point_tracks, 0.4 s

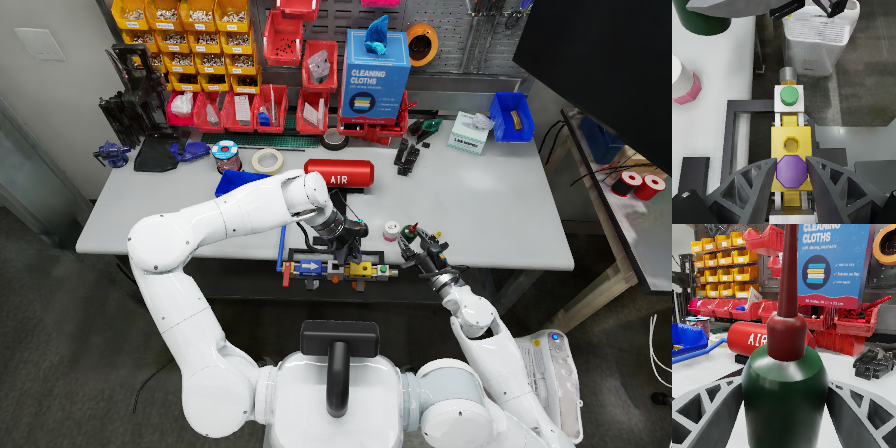R 201 23 1117, -47 -72 51, 88 -38 28, 44. L 60 93 1095, 46 51 72, -4 83 -56, 20. Camera 1061, 1 -56 -83
0: (433.1, 265.3, 1.056)
1: (398.2, 236.7, 1.108)
2: (417.0, 228.0, 1.126)
10: (337.7, 236.2, 1.008)
11: (357.7, 264.0, 1.084)
12: (357.9, 251.5, 1.106)

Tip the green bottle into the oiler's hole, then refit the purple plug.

0: (450.7, 259.0, 1.075)
1: (423.0, 228.9, 1.141)
2: (428.9, 226.5, 1.146)
10: (346.7, 240.1, 1.018)
11: (365.7, 264.6, 1.098)
12: (365.8, 258.3, 1.110)
